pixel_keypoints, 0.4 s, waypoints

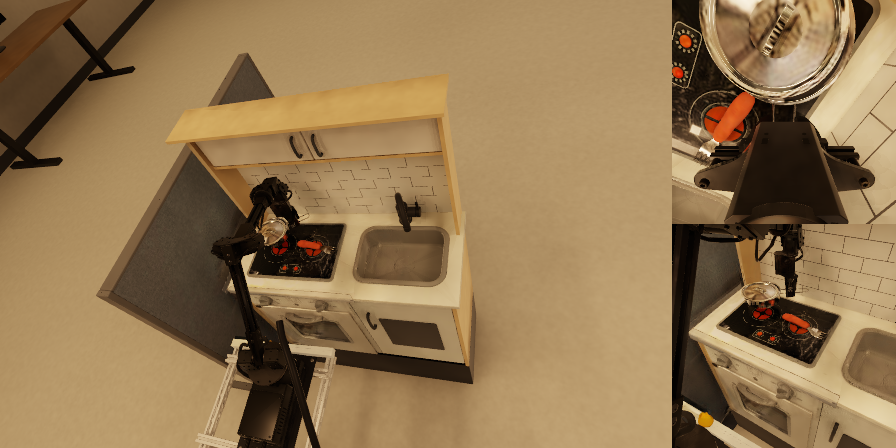R -122 -10 1195, 31 60 74, -23 -70 67, 21. Camera 980, -32 -58 -75

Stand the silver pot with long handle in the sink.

R444469457462512467461505456
